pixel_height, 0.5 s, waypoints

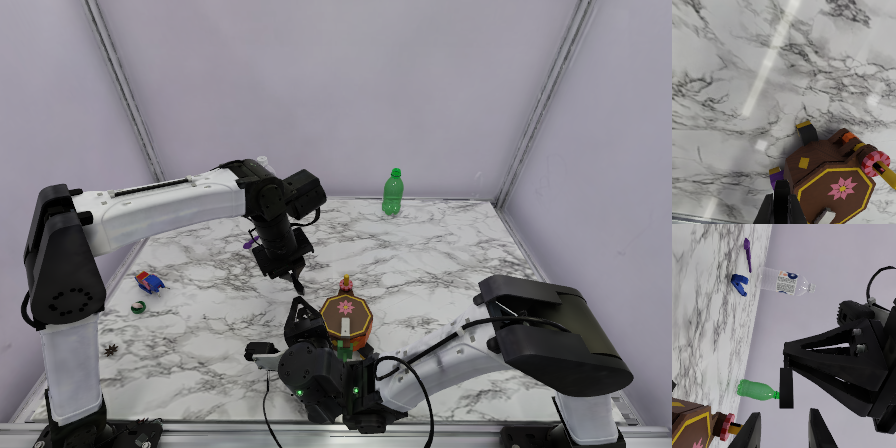R -59 510 361, -28 10 96, -21 -98 5, 24. L -84 503 440, 13 98 14, 87 -18 46, 10. Camera 659, 1 64 77, 100 -1 0

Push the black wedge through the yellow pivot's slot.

R303307148501503501499 L292276152500500500490
